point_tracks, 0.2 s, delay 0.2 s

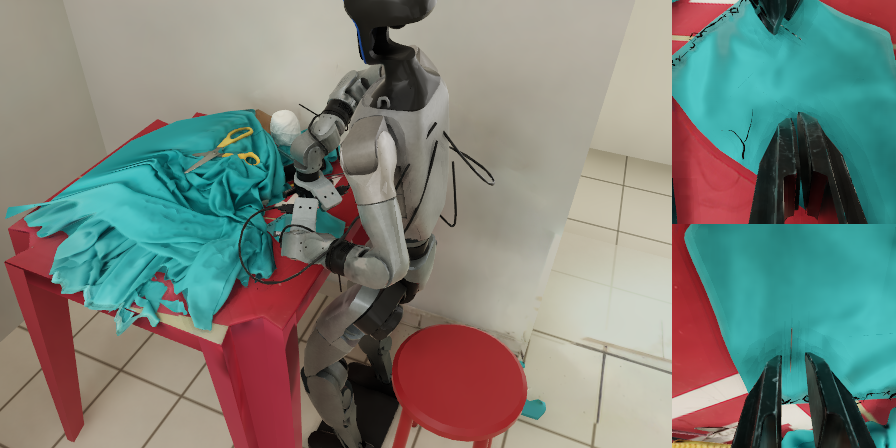R -61 -23 1321, -1 76 65, -77 41 -49, 13. L -61 38 1256, 7 -1 100, 99 8 -7, 0. Camera 848, 0 -76 -64
0: (307.9, 170.7, 1.242)
1: (314.8, 211.0, 1.329)
2: (303.4, 216.9, 1.312)
10: (300.7, 244.1, 1.136)
11: (312.4, 241.8, 1.255)
12: (303.2, 241.1, 1.257)

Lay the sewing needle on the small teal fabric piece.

0: (308.1, 160.5, 1.227)
1: (322.6, 198.2, 1.324)
2: (296.4, 211.7, 1.288)
10: (300.4, 242.3, 1.133)
11: (312.1, 240.2, 1.252)
12: (302.9, 239.4, 1.253)
